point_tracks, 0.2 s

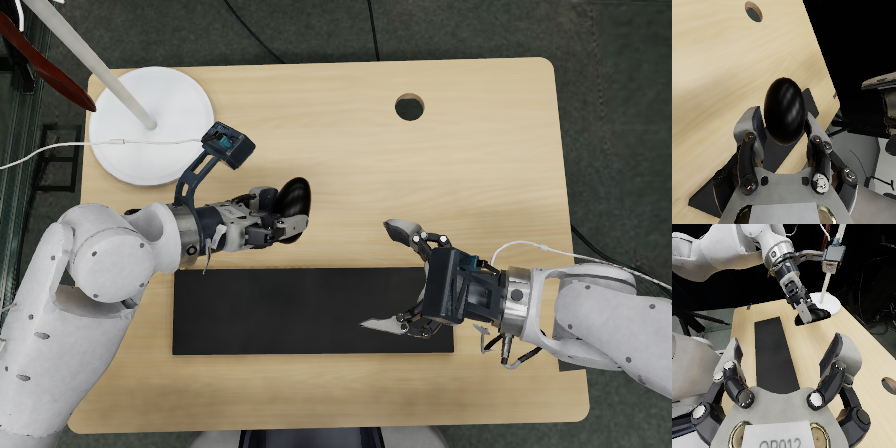R 39 58 638, -96 -17 22, 22 -95 23, 111. L -61 -13 727, 76 -17 63, 64 35 -68, 54. Camera 873, -1 -19 -98
0: (474.3, 294.0, 0.611)
1: (357.6, 329.3, 0.623)
2: (381.1, 220.2, 0.653)
10: (207.8, 230.2, 0.651)
11: (306.7, 224.0, 0.702)
12: (273.9, 205.0, 0.752)

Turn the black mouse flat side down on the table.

0: (479.6, 295.5, 0.613)
1: (361.8, 326.1, 0.622)
2: (389.4, 223.7, 0.668)
10: (221.9, 216.6, 0.663)
11: (310.3, 212.4, 0.732)
12: (276.0, 196.6, 0.771)
